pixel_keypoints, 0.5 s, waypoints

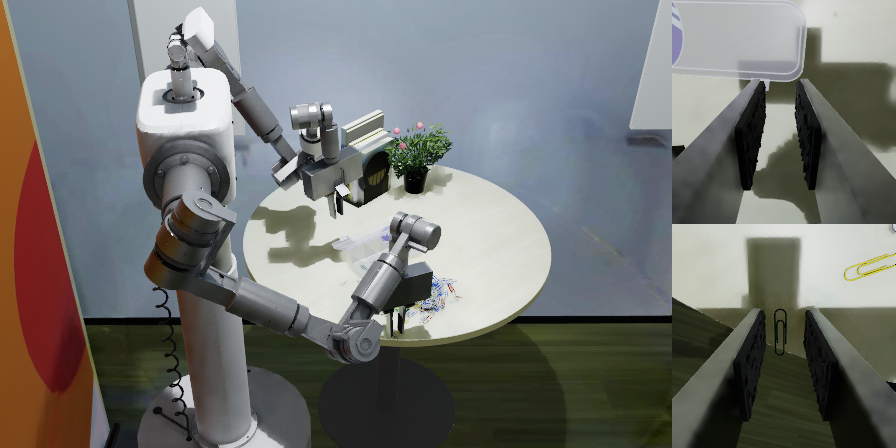R 147 260 1882, 1 82 57, 93 -22 30, 21. L 1 -34 2097, 7 77 63, -80 43 -43, 16. Camera 1297, 0 -83 -56

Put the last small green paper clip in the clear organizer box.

R560604503552662503564657502 L497429500496485501505478499
